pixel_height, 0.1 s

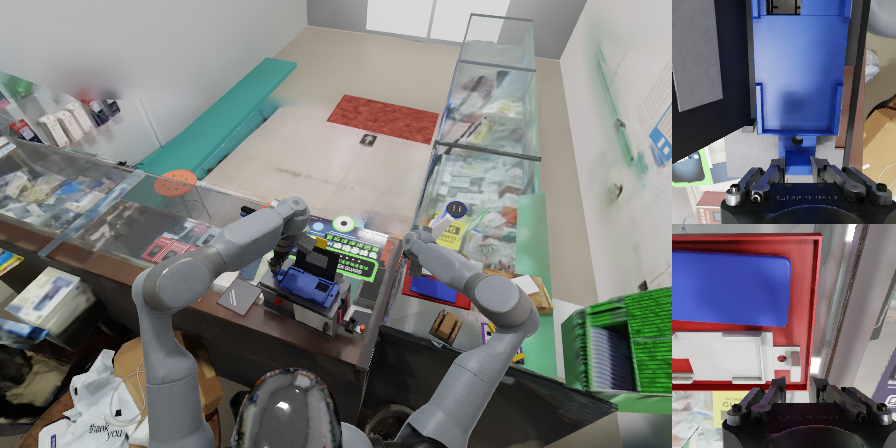R 303 1088 811, 14 87 48, -96 1 27, 25. L -185 959 665, -23 97 11, -41 1 -91, 26. Camera 1154, 0 74 67, 100 -1 0

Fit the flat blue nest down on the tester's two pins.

R414259066500500500501 L277272189499500500474
